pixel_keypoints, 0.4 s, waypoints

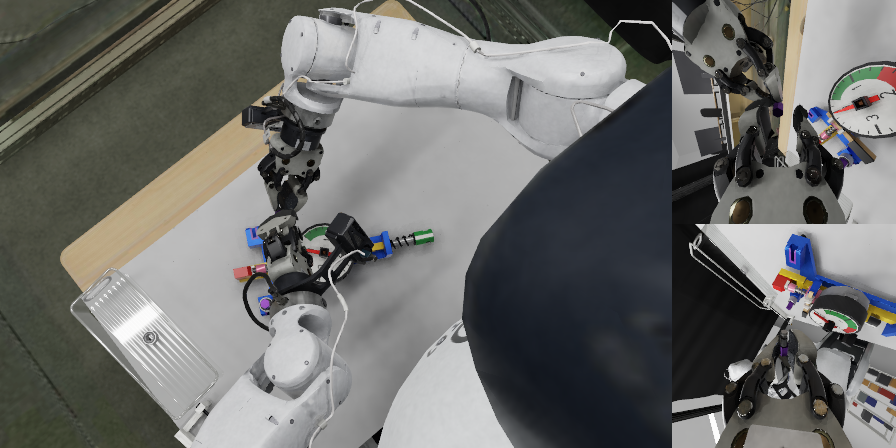R -86 -29 938, -31 80 51, 87 2 49, 10. L -77 3 921, -17 -72 68, 47 54 69, 29. Camera 1082, 0 -18 -98

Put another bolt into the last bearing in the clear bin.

R465369500437471502449472497 L458592501454509498439486501
